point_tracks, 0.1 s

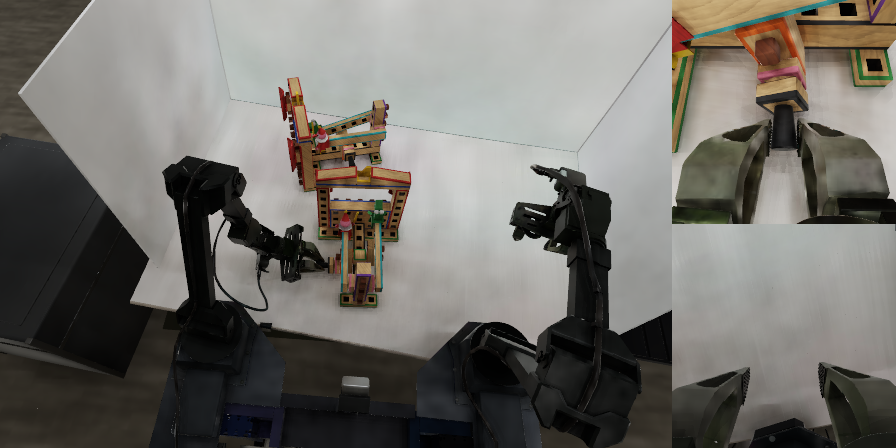R 412 36 839, 6 33 94, 92 35 -18, 55. L -42 106 1046, 70 38 61, -2 86 -51, 18. Camera 996, 1 -50 -87
0: (558.9, 222.3, 0.726)
1: (514.5, 235.0, 0.846)
2: (550.4, 247.8, 0.832)
10: (284.2, 249.1, 0.973)
11: (319.5, 271.3, 1.037)
12: (320.1, 258.1, 1.056)

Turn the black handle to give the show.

0: (558.7, 221.7, 0.728)
1: (514.4, 234.9, 0.848)
2: (550.7, 247.8, 0.834)
10: (283.4, 253.7, 0.960)
11: (319.2, 273.1, 1.028)
12: (319.5, 266.1, 1.038)
